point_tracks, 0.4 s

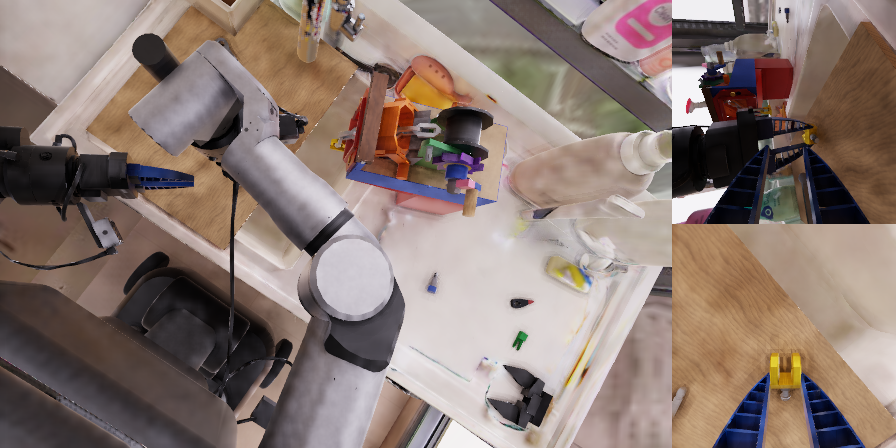R -166 -118 699, 0 7 100, 25 97 -6, 28. L -250 -75 623, 93 -1 36, -36 13 92, 33. Camera 743, 15 -8 -98
0: (228.6, 142.1, 0.579)
1: (243.7, 148.1, 0.700)
2: (249.8, 172.9, 0.697)
10: (101.2, 176.7, 0.580)
11: (185.3, 182.7, 0.647)
12: (184.9, 175.0, 0.599)

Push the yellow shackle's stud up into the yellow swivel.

0: (229.0, 142.8, 0.583)
1: (245.9, 156.0, 0.703)
2: (248.4, 166.2, 0.702)
10: (101.3, 176.9, 0.579)
11: (185.3, 182.8, 0.647)
12: (184.9, 175.2, 0.599)
